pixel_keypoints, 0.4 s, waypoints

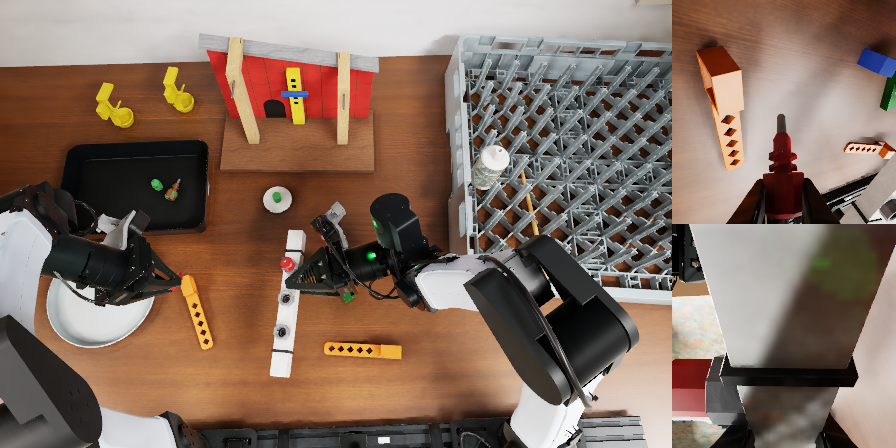R -63 95 707, -95 30 6, 16 34 93, 24. L -256 91 696, 56 31 77, 78 -51 -36, 17. Camera 792, 0 -36 -93

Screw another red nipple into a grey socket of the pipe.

R533562506457591518463597501 L279550466362575464354592451
